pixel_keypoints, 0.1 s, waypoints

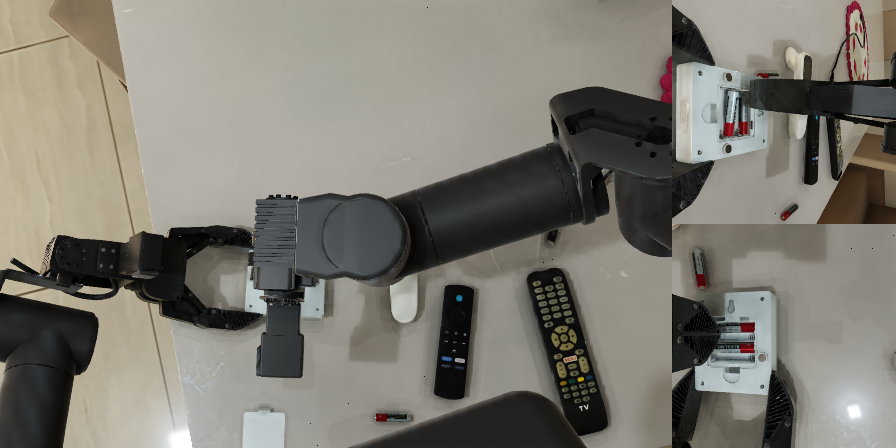R -60 53 1037, 0 12 99, -100 -4 1, 0. L -93 76 1069, 90 14 40, -5 97 -22, 82. Camera 1074, 0 -22 -98

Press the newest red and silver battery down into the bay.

R446556508461568507445567507 L337573500427624504429553496
